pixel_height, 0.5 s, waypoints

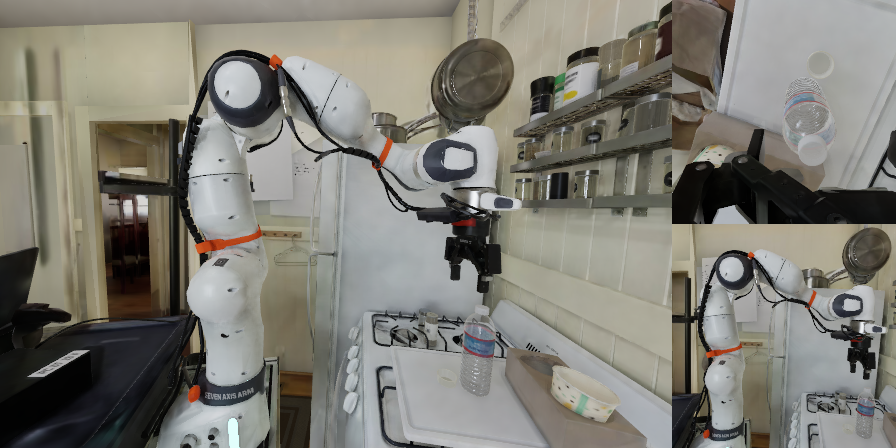R 306 171 531, 3 100 -4, -13 4 99, 87. Camera 482, 0 8 100, 100 -5 0

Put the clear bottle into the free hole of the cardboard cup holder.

R485287316504502503500
